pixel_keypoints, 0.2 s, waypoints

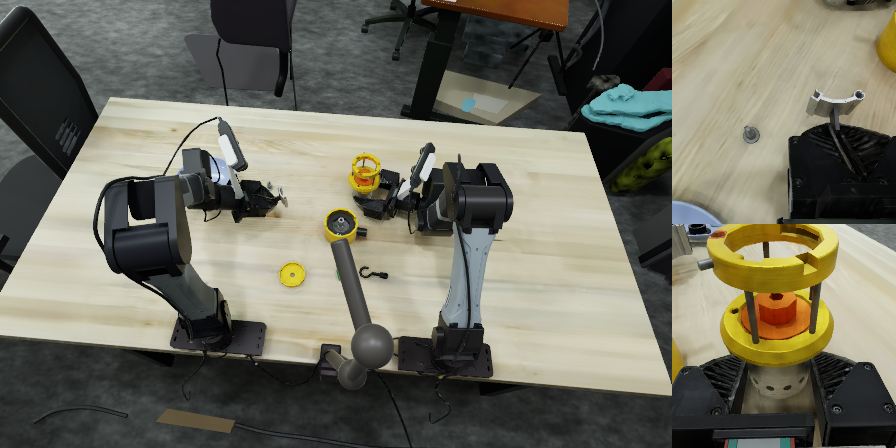R 72 -96 1005, -90 -29 34, 42 -78 46, 56. L -159 -62 933, 73 -1 68, 42 80 -43, 4. Camera 846, 2 -50 -87

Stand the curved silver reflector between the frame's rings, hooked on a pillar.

R568465500524455509528441491 L408444502453457494452449491
